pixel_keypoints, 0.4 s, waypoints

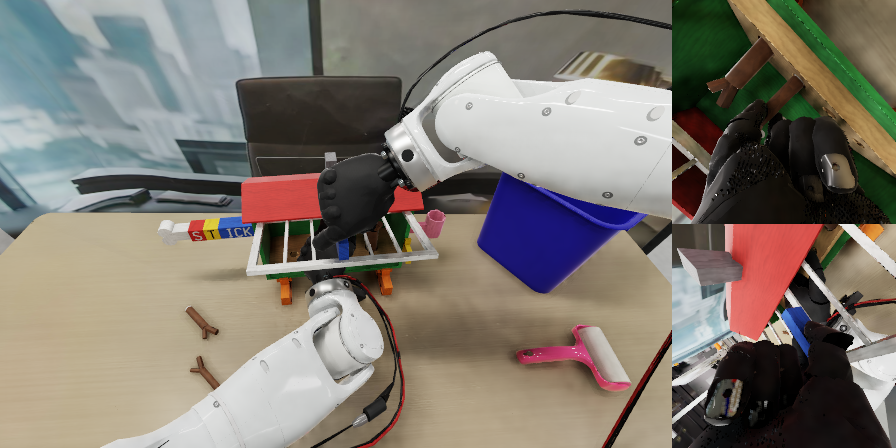R 5 18 471, 1 54 84, 100 -5 2, 10, tips -14 -142 199, -12 -155 192, -21 -125 110, -6 -125 109, 8 -117 98. L 20 12 638, 63 -50 60, -77 -42 47, 14, tips -8 132 202, 0 152 193, -19 123 108, -9 124 94, 8 116 92. Camera 612, 0 -69 -72

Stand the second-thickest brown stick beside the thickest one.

R504441500498518500510518500t499500500i500499500 L469561509506509504513516514t500500500i500500500r500500500
